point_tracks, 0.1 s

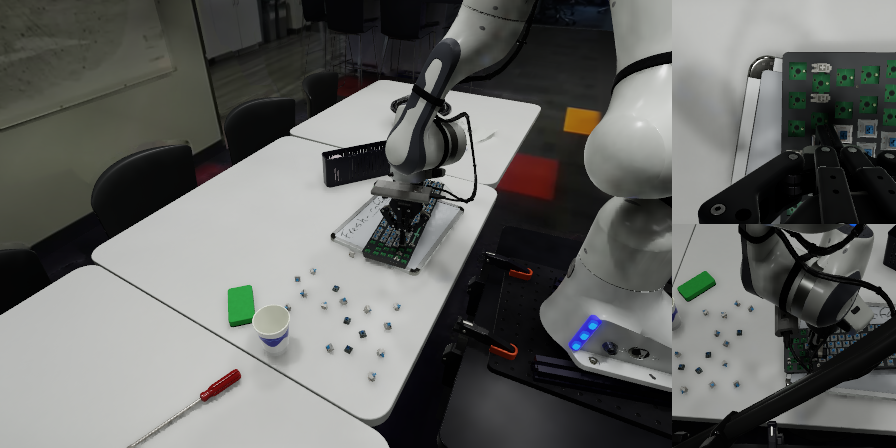R 175 40 991, -1 91 40, -90 -18 40, 2. Camera 689, -2 -80 -60
0: (406.8, 196.0, 0.942)
1: (407.0, 240.2, 0.987)
2: (398.7, 238.5, 0.995)

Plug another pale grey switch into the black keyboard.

0: (406.2, 196.6, 0.943)
1: (406.2, 240.6, 0.988)
2: (398.7, 239.1, 0.996)
